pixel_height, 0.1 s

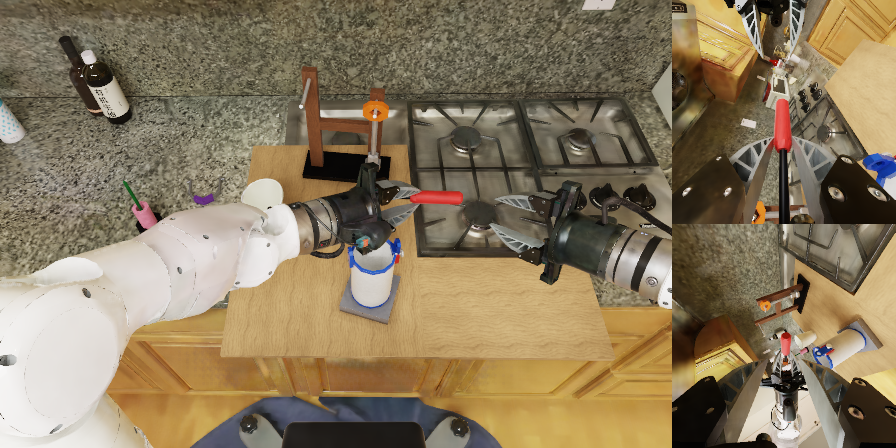R 221 565 401, -68 34 65, -4 87 -49, 43. L 104 602 462, 85 28 44, -6 90 -44, 21. Camera 877, -2 82 57, 100 3 0

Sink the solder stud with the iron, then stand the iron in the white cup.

R501214312500500500501 L419199277503505498479
